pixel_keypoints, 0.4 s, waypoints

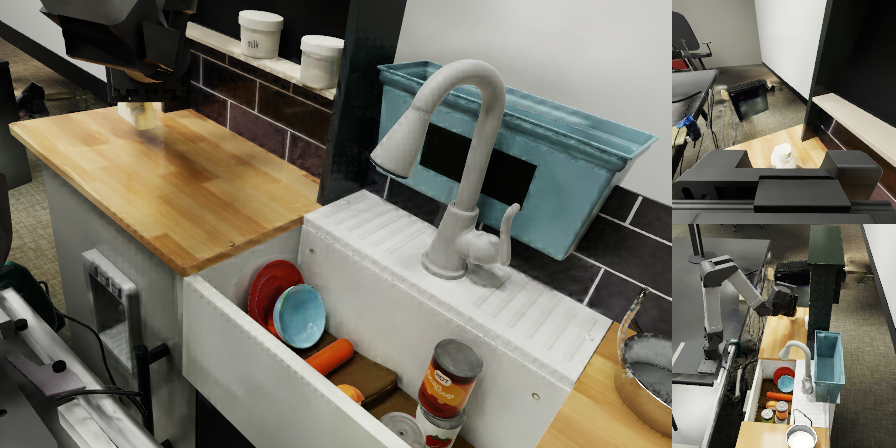R -254 -166 652, -46 -23 86, 89 -12 45, 31. Camera 442, 15 -84 -52

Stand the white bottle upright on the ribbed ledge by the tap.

R297294295332301373349306339
